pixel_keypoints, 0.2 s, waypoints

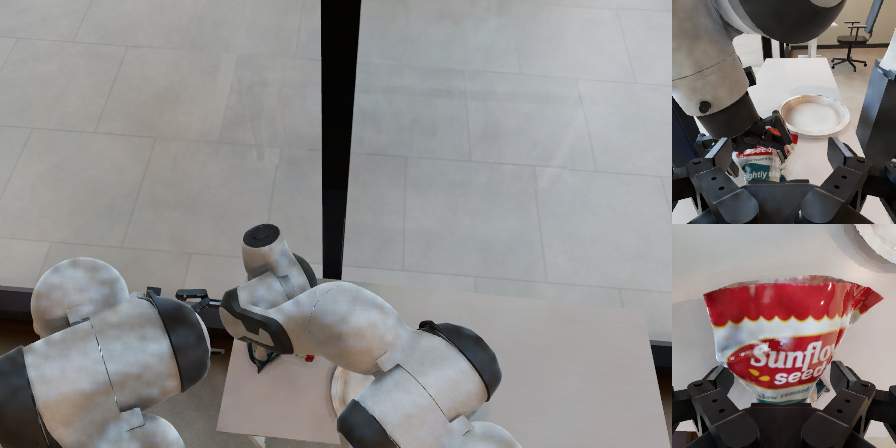R -128 239 1215, 3 67 74, 15 73 -66, 85. L -228 210 1062, 93 15 33, 2 90 -44, 85. Camera 1240, 2 -49 -87

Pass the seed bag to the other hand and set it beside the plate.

R438612500442637490445672512 L326648500386694500390618500
